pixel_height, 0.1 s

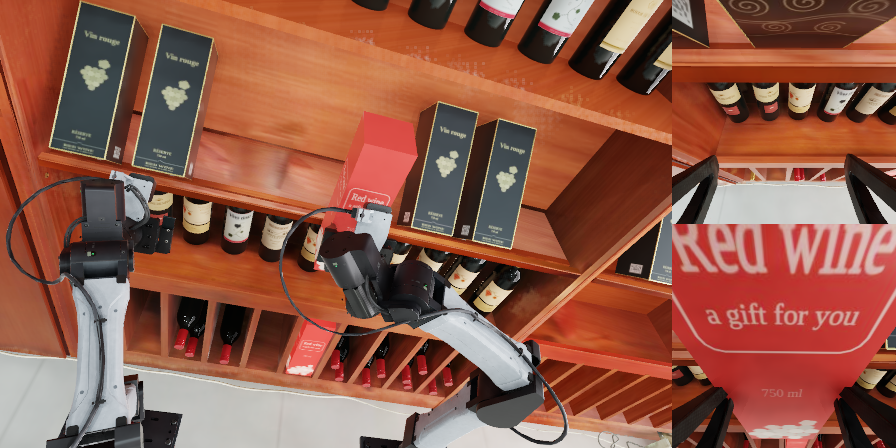R 182 527 535, 1 23 97, 100 -3 0, 78. L -202 645 575, 1 52 85, 100 -1 -1, 98. Camera 1324, 19 68 71, 96 -27 0

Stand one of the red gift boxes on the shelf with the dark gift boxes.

R371207861503501502459 L141220679
